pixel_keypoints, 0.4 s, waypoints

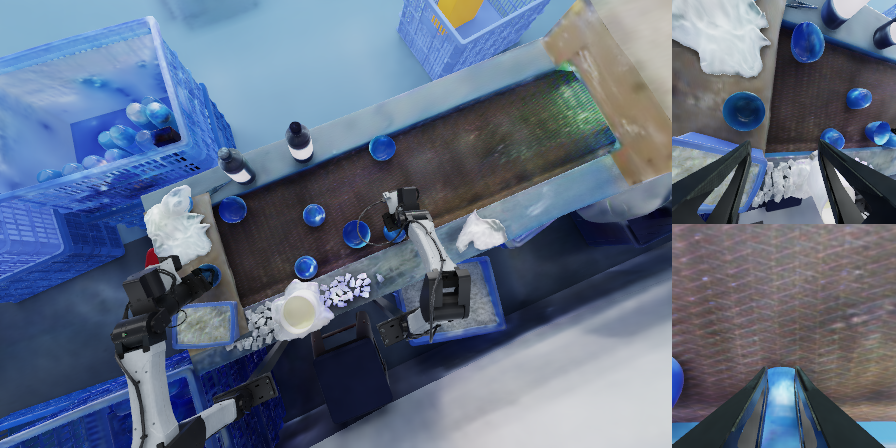R 210 -22 1006, -10 -4 99, 93 -36 8, 29. L -395 158 778, 8 -25 96, 84 -51 -20, 71. Camera 1026, 0 -15 -99

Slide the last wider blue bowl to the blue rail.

R571489437554489445564483444 L327653436369602451339624441
